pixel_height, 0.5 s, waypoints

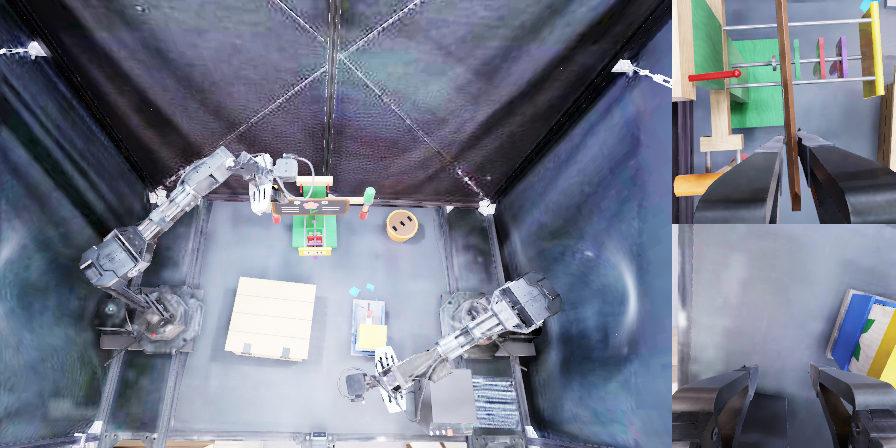R 185 1112 57, -3 100 0, -18 -1 98, 42. L -92 898 488, 51 86 3, 4 1 -100, 5. Camera 1229, 5 91 42, 100 -5 0

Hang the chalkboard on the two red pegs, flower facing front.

R384380118500500500501 L289198325499502498495
